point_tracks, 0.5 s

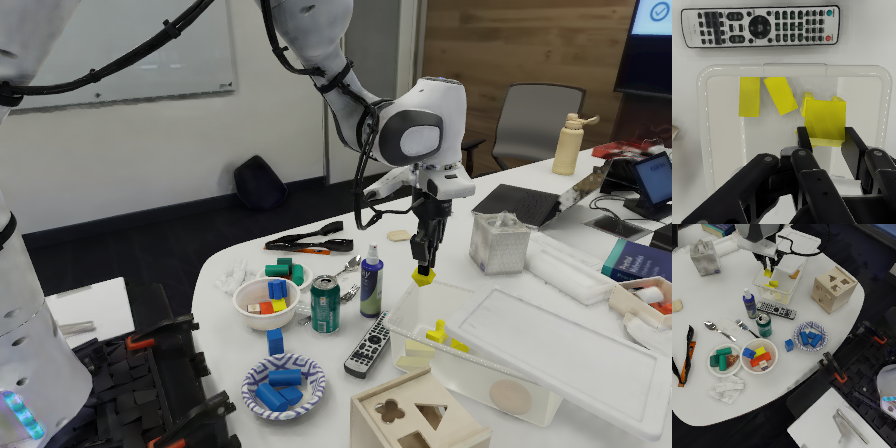R 176 81 821, 1 90 43, 52 -38 77, 30. Camera 628, -1 -90 -44
0: (431.9, 208.9, 0.769)
1: (421.7, 271.2, 0.802)
2: (430.7, 259.7, 0.840)

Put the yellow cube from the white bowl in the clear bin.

0: (436.2, 213.7, 0.768)
1: (428.2, 272.3, 0.812)
2: (431.8, 267.5, 0.827)
